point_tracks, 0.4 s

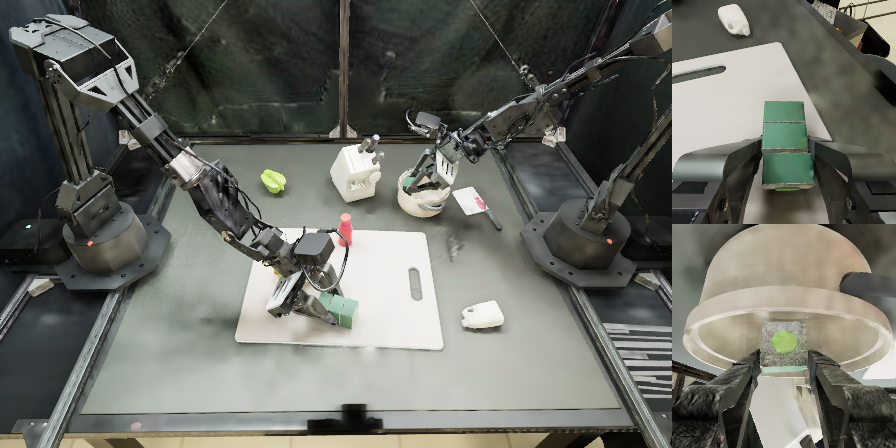R 173 -94 915, -64 40 65, -27 68 -68, 36. L -1 148 701, 72 65 25, -36 65 -67, 36. Camera 626, 0 -72 -70
0: (456.2, 155.9, 0.836)
1: (413.7, 175.5, 0.934)
2: (410.4, 190.5, 0.896)
10: (283.9, 265.7, 0.670)
11: (329.7, 321.6, 0.682)
12: (341.1, 296.3, 0.719)

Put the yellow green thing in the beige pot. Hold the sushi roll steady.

0: (456.3, 159.1, 0.839)
1: (414.8, 177.3, 0.942)
2: (410.7, 196.3, 0.893)
10: (284.0, 265.7, 0.671)
11: (333.5, 313.2, 0.694)
12: (337.6, 304.1, 0.707)
